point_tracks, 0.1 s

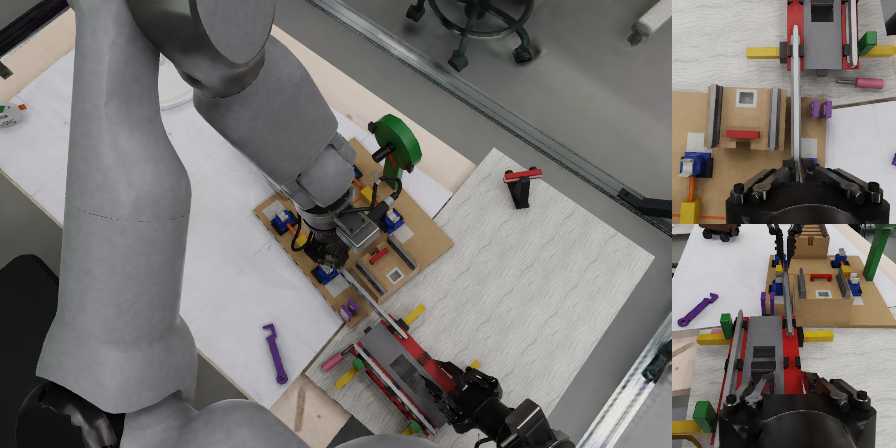R 148 228 946, -51 -29 81, 75 -62 25, 30. L 6 68 991, 11 47 88, -74 63 -25, 6. Camera 1016, 0 -37 -93
0: (485.1, 411.8, 0.849)
1: (419.2, 380.8, 0.940)
2: (441.7, 359.3, 0.952)
10: (331.4, 232.1, 0.886)
11: (334.1, 270.9, 0.988)
12: (345.6, 260.8, 0.994)

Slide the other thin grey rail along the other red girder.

0: (485.2, 411.8, 0.849)
1: (421.7, 378.5, 0.941)
2: (439.4, 361.5, 0.951)
10: (338.7, 239.8, 0.882)
11: (342.3, 277.3, 0.984)
12: (351.3, 269.3, 0.989)
